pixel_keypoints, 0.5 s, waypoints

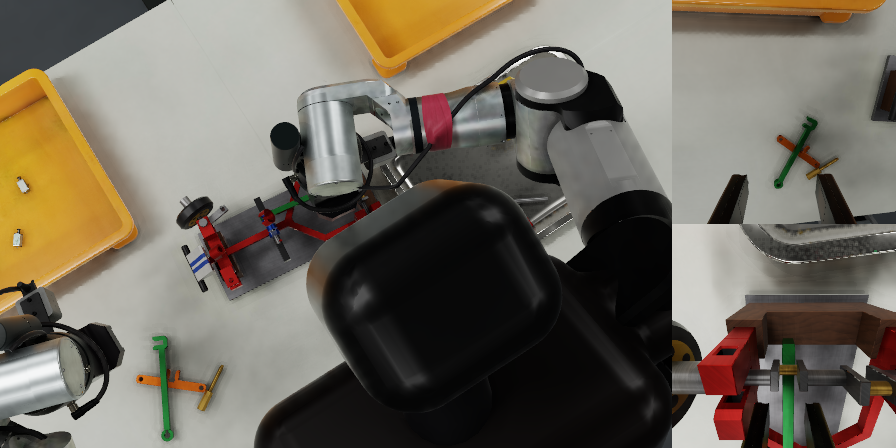R -19 -53 1230, -4 20 98, 45 88 -16, 25. L -325 179 1106, 3 6 100, 85 -52 0, 48. Camera 1285, 0 -18 -98

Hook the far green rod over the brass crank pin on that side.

R489418508485441506490459509
